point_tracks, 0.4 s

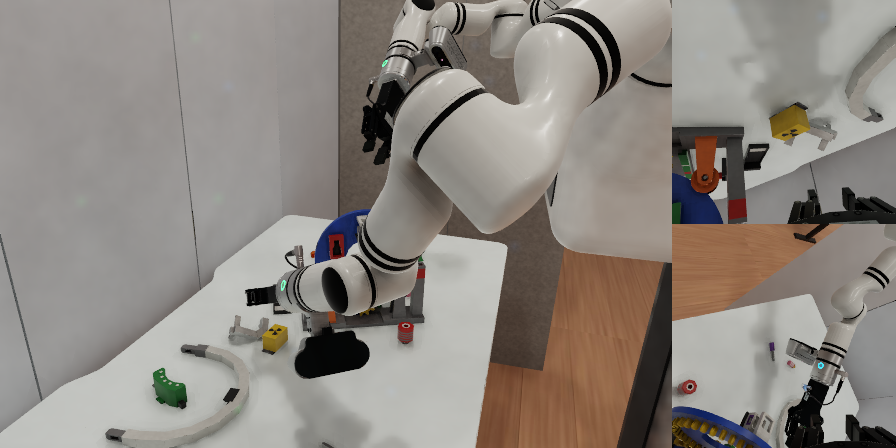R 62 -115 825, -28 84 -47, -57 -54 -62, 28. L -112 113 815, -43 17 89, -89 5 -44, 28. Camera 515, 0 -93 -37
0: (392.5, 96.2, 0.881)
1: (382.8, 160.5, 0.840)
2: (367.0, 141.8, 0.811)
10: (291.8, 292.2, 0.709)
11: (249.4, 298.1, 0.805)
12: (279.0, 294.6, 0.826)

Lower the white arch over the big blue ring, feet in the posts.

0: (392.4, 96.1, 0.881)
1: (382.7, 160.5, 0.840)
2: (366.9, 141.6, 0.811)
10: (267.8, 294.4, 0.707)
11: (225.7, 317.4, 0.792)
12: (254.5, 311.7, 0.817)
